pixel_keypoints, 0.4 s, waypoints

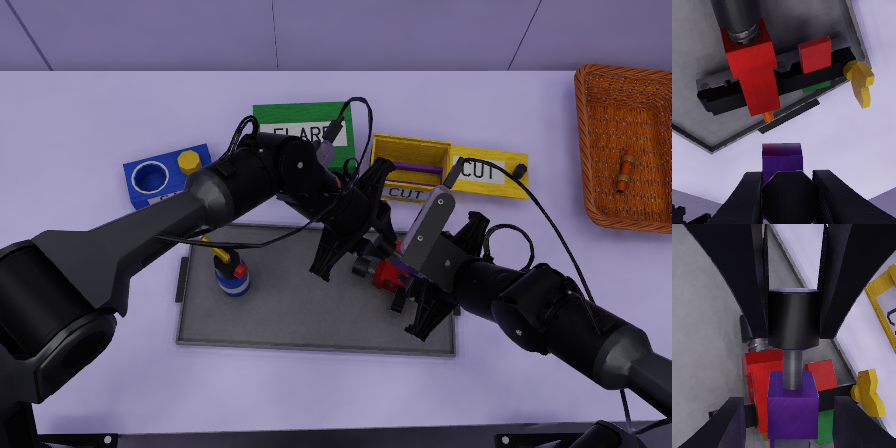R 103 53 759, -39 -8 92, 50 -85 14, 39. L 57 24 763, 52 45 72, 51 -84 15, 22. Camera 855, 4 -39 -92

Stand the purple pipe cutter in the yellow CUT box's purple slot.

R627581524561588520585526521 L495462500548519498540538502
